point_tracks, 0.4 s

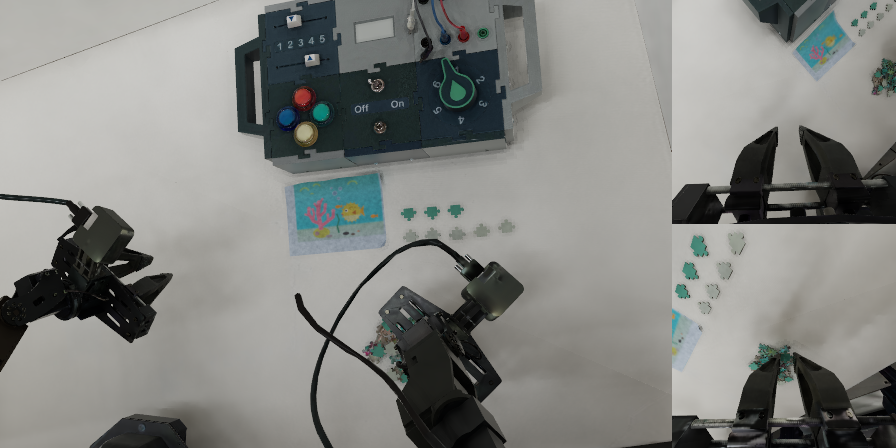R 133 144 810, 21 7 98, 71 68 -20, 16. L -235 62 824, 49 -17 85, 73 61 -30, 30. Camera 859, -29 -7 -95
0: (434.8, 349.4, 0.693)
1: (430.0, 327.7, 0.813)
2: (451.0, 347.9, 0.806)
10: (75.6, 296.9, 0.721)
11: (166.3, 283.9, 0.816)
12: (141.3, 259.6, 0.831)

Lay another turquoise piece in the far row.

0: (446.8, 296.6, 0.693)
1: (446.8, 282.9, 0.812)
2: (460.1, 302.8, 0.807)
10: (75.6, 296.9, 0.721)
11: (166.3, 284.1, 0.816)
12: (141.3, 259.7, 0.831)
